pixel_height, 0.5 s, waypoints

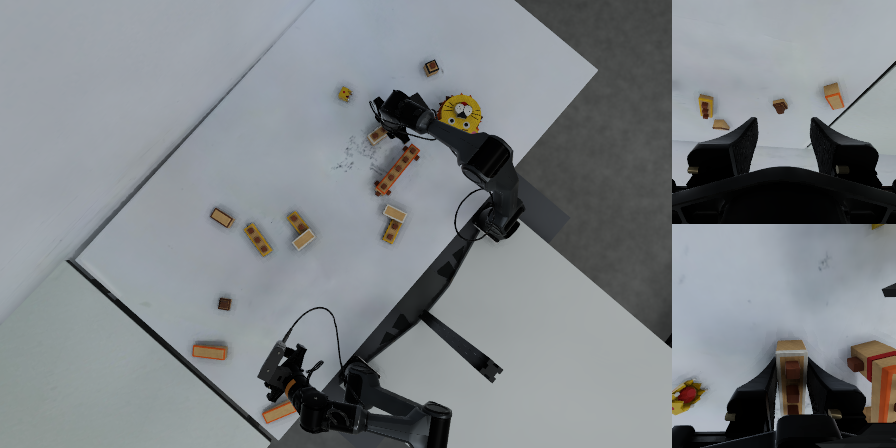R 146 1324 331, 0 100 0, 57 0 -82, 31. L -154 1173 -282, -48 82 30, -51 1 -86, 54. Camera 1340, 0 100 4, 100 0 0

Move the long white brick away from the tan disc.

R384131058502483503469 L275358168500500500501
